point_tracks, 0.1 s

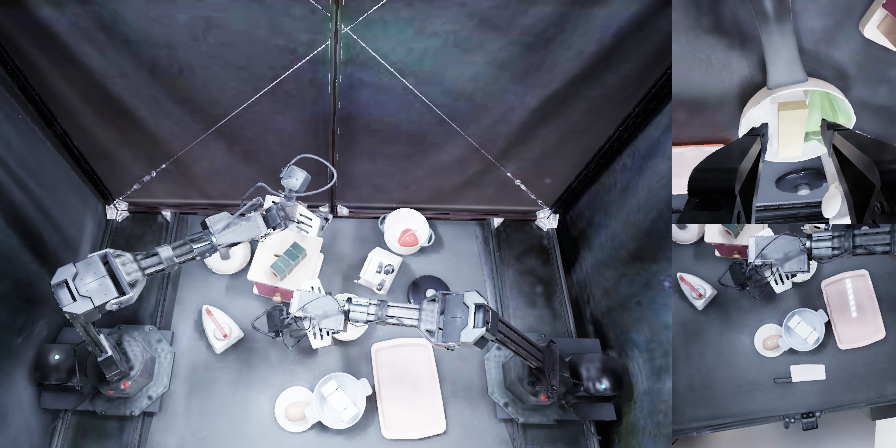R -10 226 1209, 26 30 92, -18 -92 35, 40. L -47 -29 1197, 53 -17 83, -82 -37 44, 66. Camera 1242, 2 -45 -89
0: (317.1, 311.7, 1.099)
1: (334.0, 331.5, 1.199)
2: (329.4, 306.7, 1.220)
10: (285.0, 220.3, 1.097)
11: (301.7, 205.2, 1.216)
12: (330.9, 218.5, 1.178)

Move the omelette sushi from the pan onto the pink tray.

0: (317.9, 312.6, 1.115)
1: (335.8, 332.4, 1.213)
2: (331.4, 307.9, 1.235)
10: (285.0, 220.3, 1.098)
11: (301.5, 205.2, 1.217)
12: (331.2, 218.6, 1.178)
